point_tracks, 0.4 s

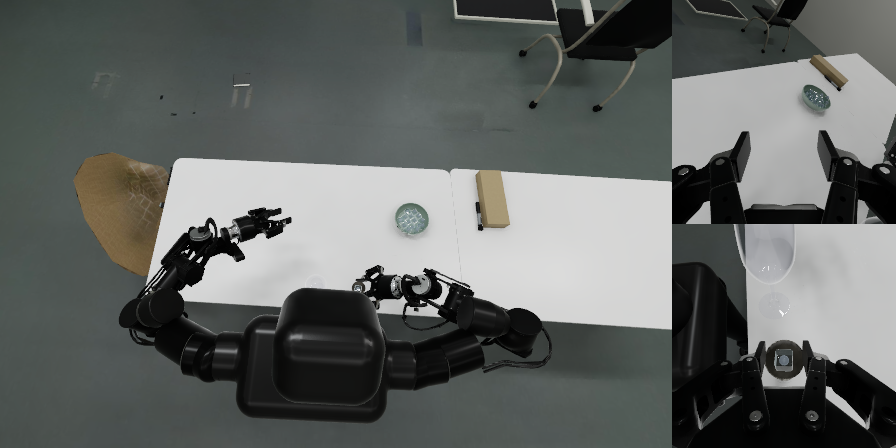R 77 213 1069, -67 15 73, 17 -92 34, 43. L -169 -28 1035, 80 -31 52, 60 48 -64, 63. Camera 1212, 2 -34 -94
0: (386.7, 287.0, 0.982)
1: (357.3, 296.6, 1.059)
2: (360.0, 278.0, 1.080)
10: (249.8, 226.9, 0.974)
11: (290.8, 221.6, 1.009)
12: (278.2, 209.7, 1.062)

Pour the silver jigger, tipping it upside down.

0: (391.3, 287.2, 0.976)
1: (361.4, 297.2, 1.052)
2: (364.1, 277.8, 1.075)
10: (249.8, 226.8, 0.973)
11: (290.9, 221.7, 1.008)
12: (278.1, 209.6, 1.062)
